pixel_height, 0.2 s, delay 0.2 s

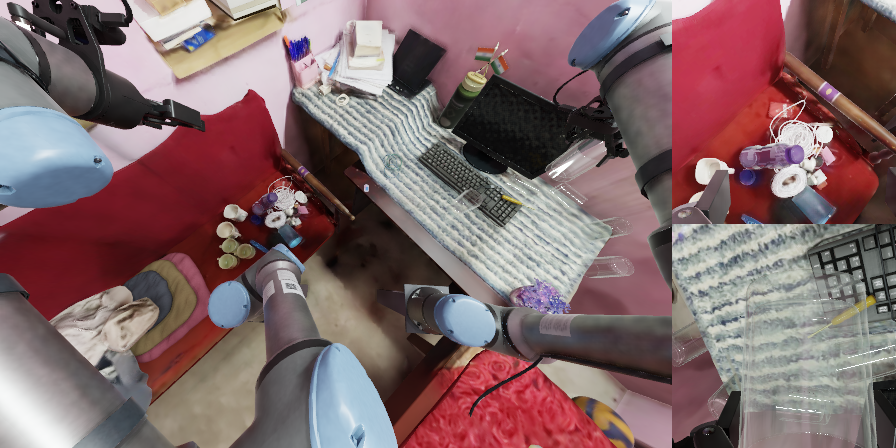R 670 452 331, 33 90 -28, -36 40 85, 73. L -335 312 322, 0 86 50, 100 3 -5, 87. Camera 754, -2 95 30, 100 2 0

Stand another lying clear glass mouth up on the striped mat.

R558157268501497487460
